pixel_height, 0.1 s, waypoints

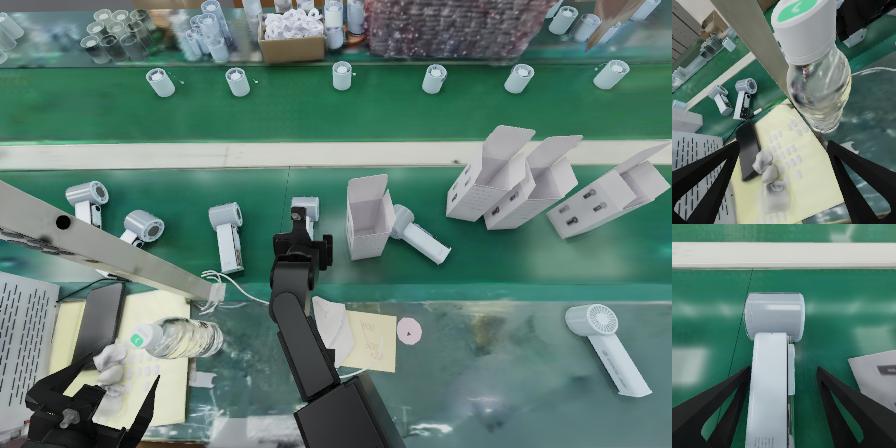R -75 620 229, 4 70 71, 100 -2 -3, 75. L -337 492 -38, 0 62 78, 85 41 -33, 99. Camera 643, -1 92 39, 100 2 0

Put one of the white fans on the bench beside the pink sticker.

R302238015498500502442
